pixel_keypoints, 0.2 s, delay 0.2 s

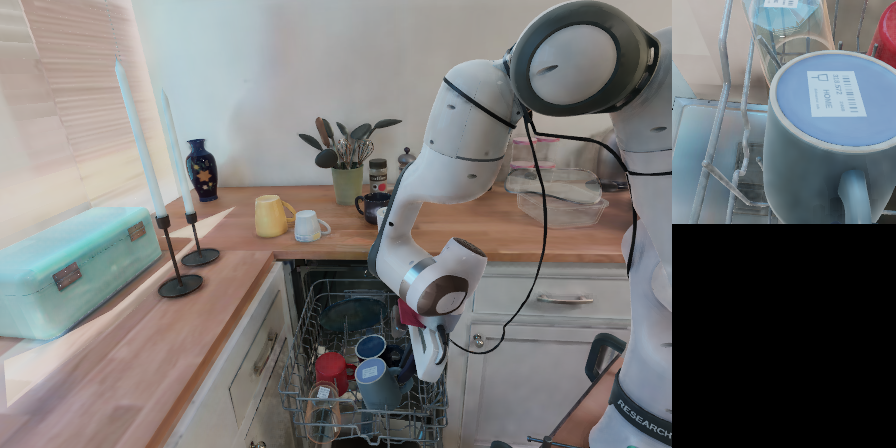R 148 336 802, -31 87 38, 6 -38 92, 9. Camera 473, -6 -92 -39

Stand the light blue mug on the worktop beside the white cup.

R593584459573657466572648457
